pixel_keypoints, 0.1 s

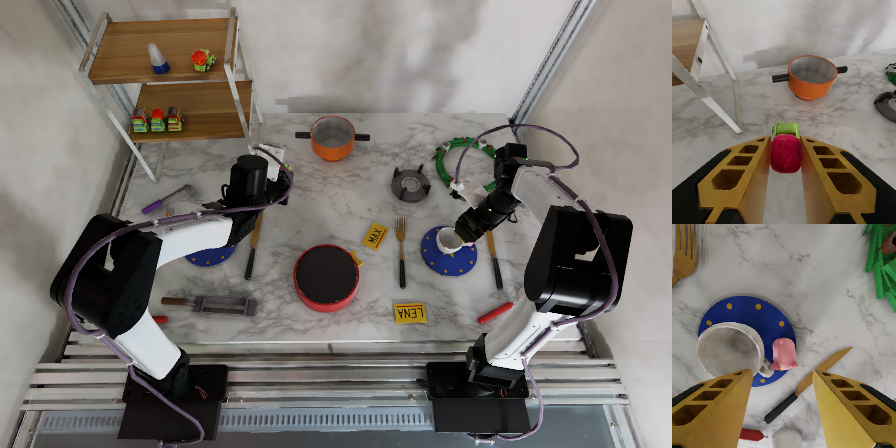R 326 7 899, -10 39 92, 78 -54 31, 55. L -131 -123 885, 24 -52 82, 96 24 -13, 24. Camera 850, 1 -50 -86

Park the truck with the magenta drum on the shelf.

R660472500624518499647491501 L395443450423414463408410459
